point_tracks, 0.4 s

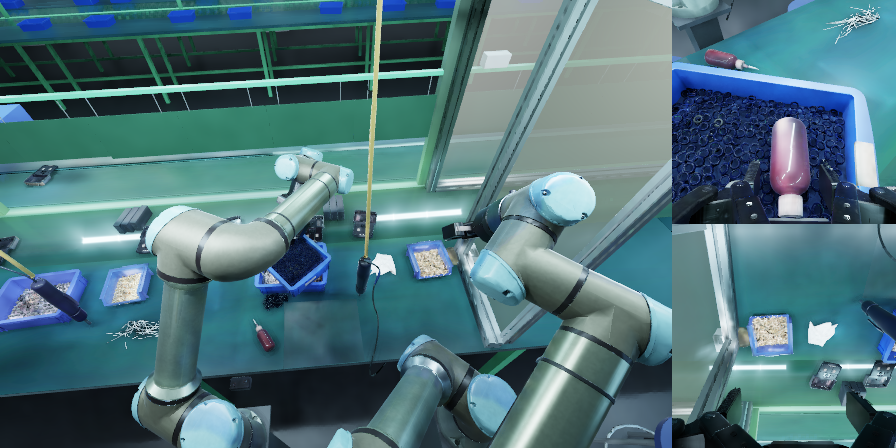R 308 26 723, -2 20 98, -100 7 -3, 88. L -179 51 1091, -33 89 31, -81 -43 40, 54. Camera 999, -3 -66 -75
0: (492.9, 225.2, 0.606)
1: (488.9, 233.4, 0.725)
2: (444.0, 236.5, 0.722)
10: (295.4, 207.6, 1.054)
11: (278.1, 233.7, 1.106)
12: (293.5, 243.1, 1.076)

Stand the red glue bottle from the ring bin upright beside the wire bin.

0: (492.9, 225.0, 0.606)
1: (488.9, 233.3, 0.725)
2: (444.0, 236.5, 0.721)
10: (294.0, 210.6, 1.059)
11: (281.3, 239.2, 1.101)
12: (287.7, 243.1, 1.089)
